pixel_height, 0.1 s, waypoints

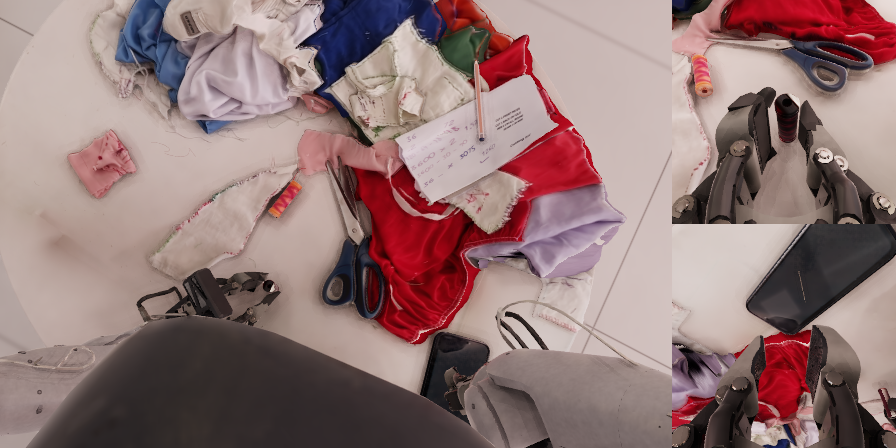R 183 1022 -25, -1 100 6, -91 2 -42, 33. L -97 1070 103, 83 23 51, 53 0 -85, 17. Camera 1118, 0 98 18, 100 0 0

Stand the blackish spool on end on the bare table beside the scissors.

R465388055494472498499 L267288049500501501484
